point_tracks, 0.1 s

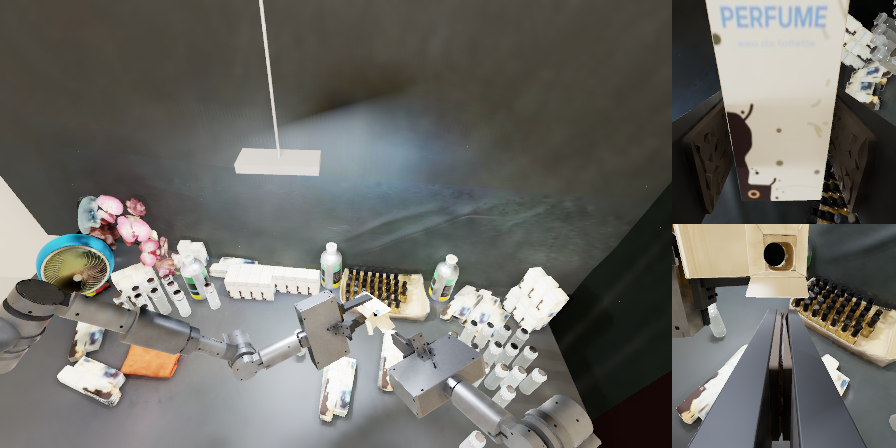R 132 248 681, -39 -14 91, 89 -32 33, 0. L 75 197 759, 87 -32 38, 24 94 25, 36. Base. Camera 912, 1 -75 -66
0: (435.9, 372.1, 0.572)
1: (393.9, 342.6, 0.678)
2: (401.6, 338.5, 0.684)
10: (322.7, 329.4, 0.714)
11: (370.1, 317.2, 0.766)
12: (364.9, 296.4, 0.752)
base: (0.000, 0.000, 0.000)

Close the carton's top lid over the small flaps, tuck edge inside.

0: (430.8, 369.5, 0.582)
1: (390.0, 341.0, 0.688)
2: (397.6, 336.9, 0.695)
10: (322.8, 329.4, 0.713)
11: (370.0, 316.6, 0.765)
12: (365.2, 297.1, 0.752)
